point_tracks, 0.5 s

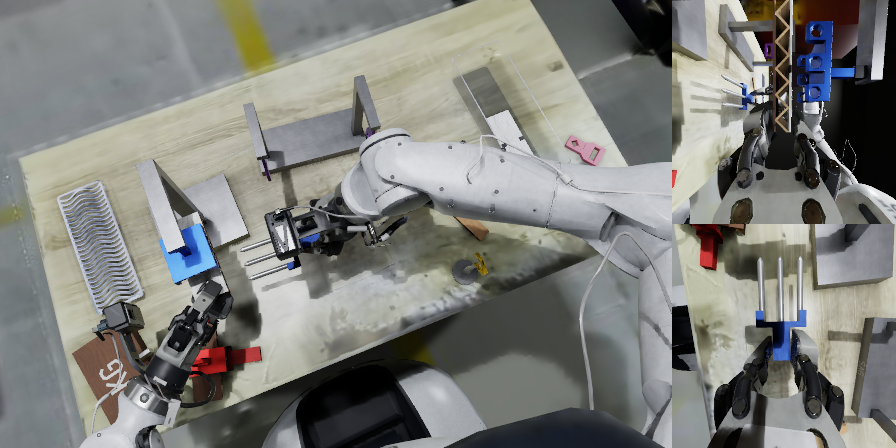R -51 29 849, -54 41 74, -33 -91 26, 25. L -177 96 727, 44 -86 25, 2 -27 -96, 20. Camera 908, 0 -26 -96
0: (345.3, 211.2, 0.760)
1: (310.2, 253.6, 0.843)
2: (302.0, 229.3, 0.855)
10: (170.7, 367.4, 0.697)
11: (211.2, 288.2, 0.708)
12: (217.1, 292.3, 0.747)

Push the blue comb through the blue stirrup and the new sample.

0: (345.6, 168.8, 0.648)
1: (304.2, 217.0, 0.734)
2: (299.1, 205.1, 0.738)
10: (170.6, 367.3, 0.697)
11: (212.7, 289.2, 0.718)
12: (215.6, 291.2, 0.737)
